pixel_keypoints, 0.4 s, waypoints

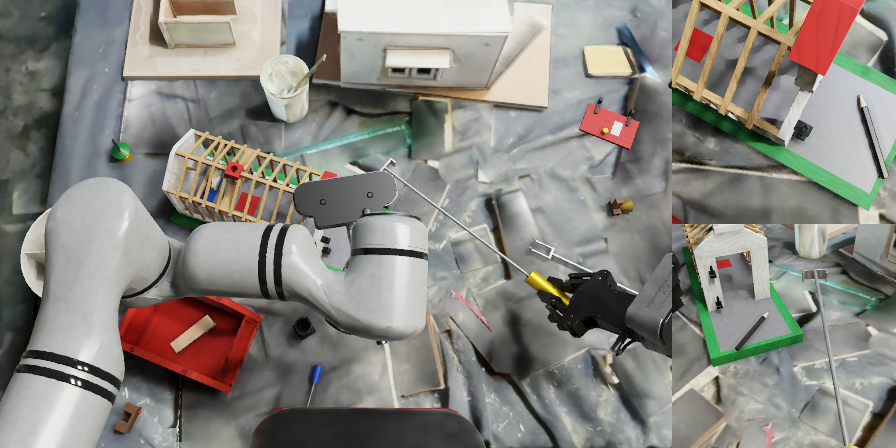R 277 86 783, -52 -17 84, 64 -73 25, 18. L 26 84 766, -4 17 99, 99 -15 6, 17. Camera 853, -1 -32 -95

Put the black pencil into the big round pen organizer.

R804643500712609503720592497 L585585503577587504554600502
